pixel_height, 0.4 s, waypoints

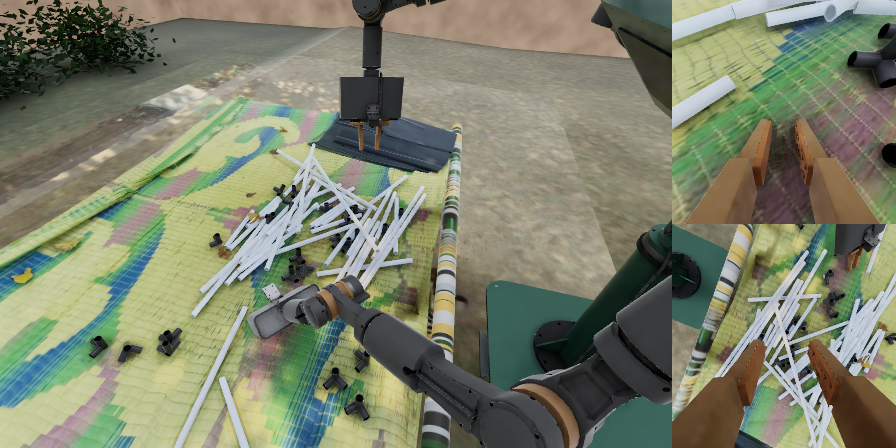R 80 366 733, 0 94 -34, -99 -3 -10, 30. L -147 653 468, -41 73 55, 80 0 60, 16. Camera 668, 0 64 77, 100 0 0

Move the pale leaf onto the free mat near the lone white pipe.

R369144301500500500499 L276315014496514499498
